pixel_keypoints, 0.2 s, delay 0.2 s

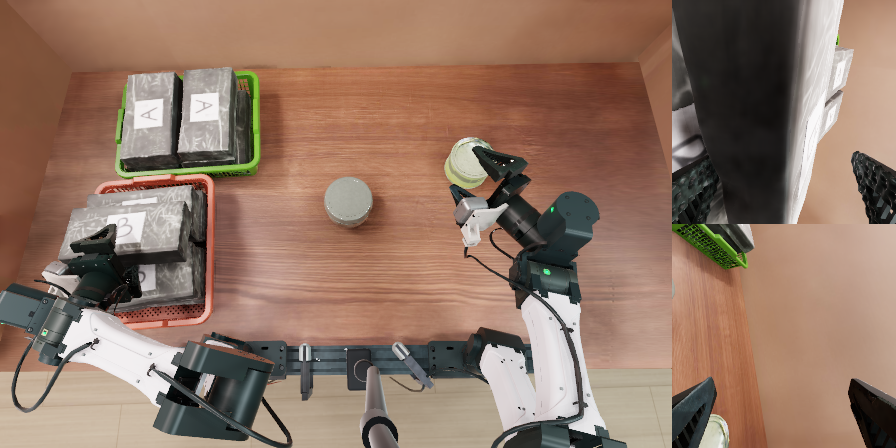R 229 -91 692, -59 -71 39, 18 -58 -79, 88. L -399 47 732, -4 -61 79, -10 -79 -61, 88. Camera 913, -2 -31 -95

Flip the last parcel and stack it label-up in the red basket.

R682494500 L254628482274523497295588485
